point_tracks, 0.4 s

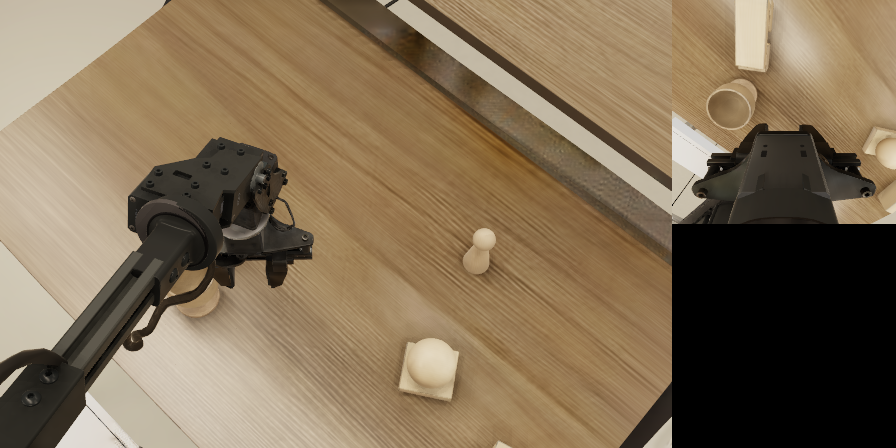R -69 37 708, -1 44 90, 100 -2 2, 27. Camera 748, 0 -43 -90
0: (237.2, 200.0, 0.601)
1: (221.9, 269.9, 0.708)
2: (279.9, 268.8, 0.709)

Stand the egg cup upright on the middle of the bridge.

0: (197.2, 190.5, 0.606)
1: (189.8, 262.6, 0.713)
2: (245.7, 258.2, 0.715)
